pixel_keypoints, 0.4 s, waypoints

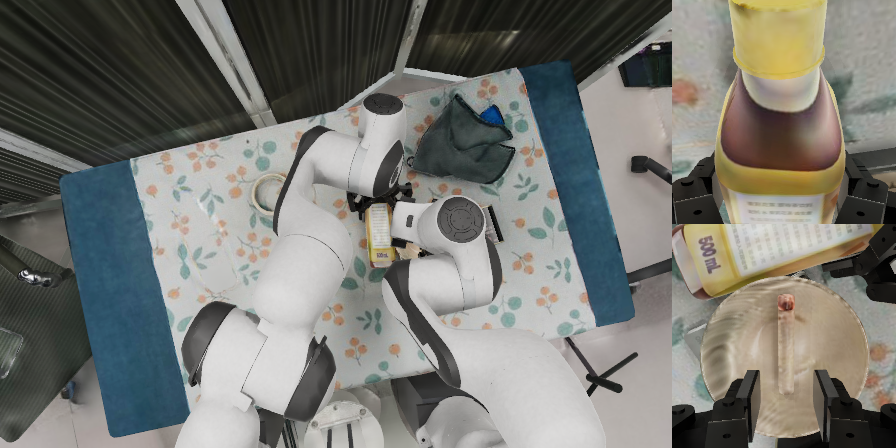R 182 25 1197, 0 9 100, 21 -97 9, 30. L 92 -21 1294, 3 57 82, 100 -7 1, 56. Camera 1321, 0 -9 -100

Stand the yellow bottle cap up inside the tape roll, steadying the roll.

R600511500587538500593499500 L543434500550485500535486500
